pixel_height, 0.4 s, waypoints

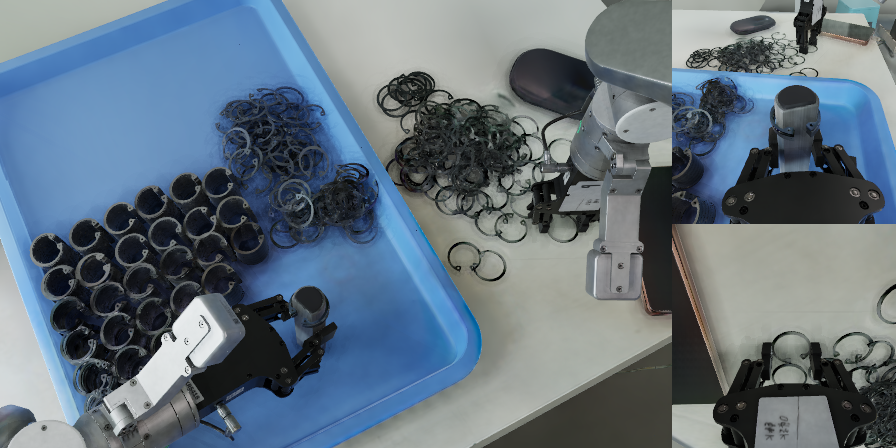R 240 791 391, 0 100 0, -100 0 -3, 33. L -24 734 259, 78 24 58, 60 0 -80, 28. Camera 801, 0 90 44, 100 0 0

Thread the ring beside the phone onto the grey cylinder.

R570205058500493500486 L310321067500500500472
